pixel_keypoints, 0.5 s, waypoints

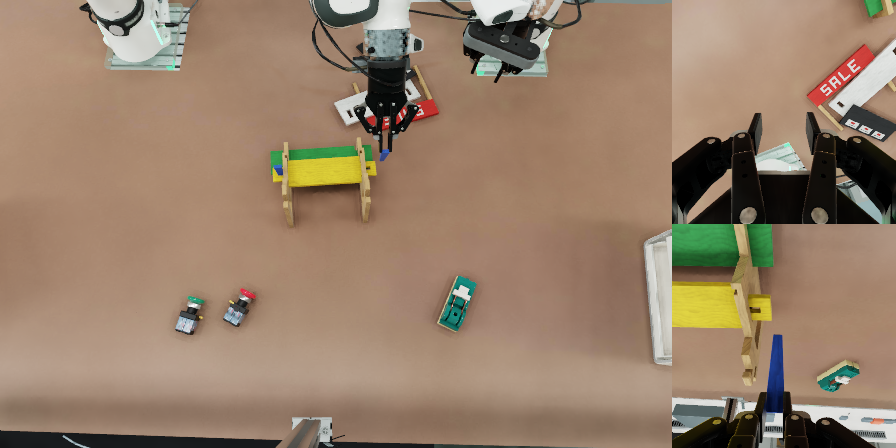R 104 -165 939, 3 89 46, 100 -5 3, 17. L 301 -305 893, 0 33 94, -89 -42 15, 46. Camera 1033, 0 -34 -94

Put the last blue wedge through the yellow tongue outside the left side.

R540302519535388519544387519 L671206500633263500667283499
